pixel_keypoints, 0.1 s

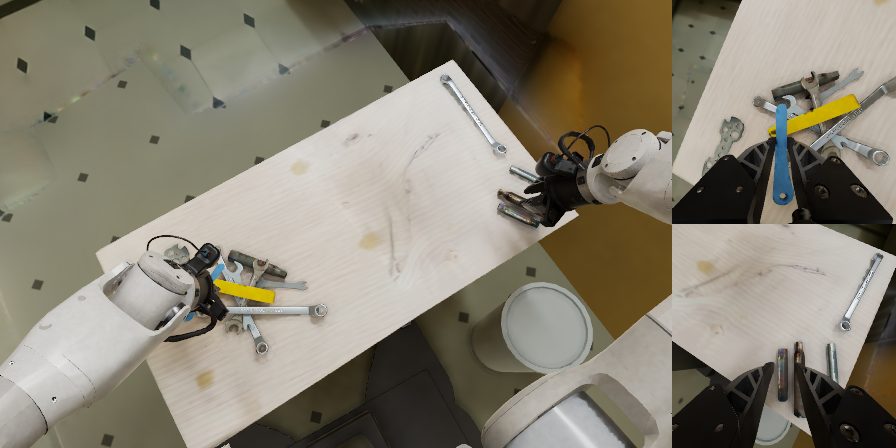R 365 -47 952, -36 12 93, 47 -83 29, 27. L -235 110 905, 7 7 100, 79 60 -9, 13. Camera 972, 0 -33 -95

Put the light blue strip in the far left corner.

R741446500685481499696446501 L317561518346564517338553515
